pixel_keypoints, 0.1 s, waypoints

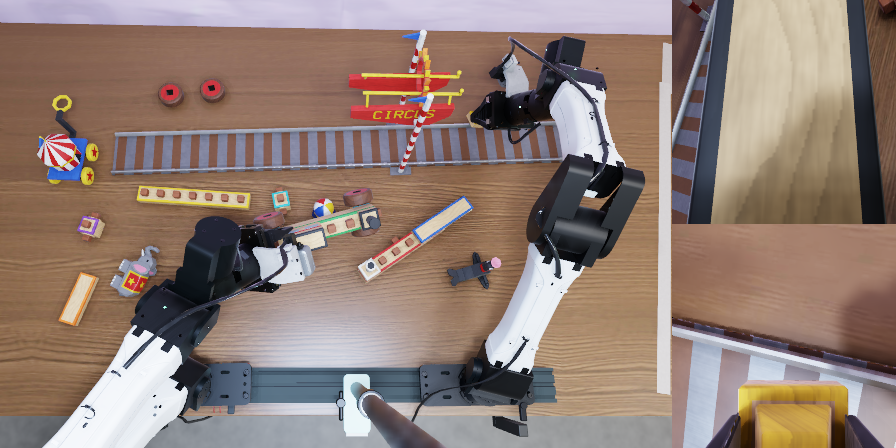R 295 -216 954, -44 -5 90, 90 -6 44, 30. L -78 26 767, 58 -34 74, 23 94 25, 31. Camera 912, 2 -28 -96

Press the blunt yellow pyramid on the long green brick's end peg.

R692336467634343469641347457 L399568501454531495451514505
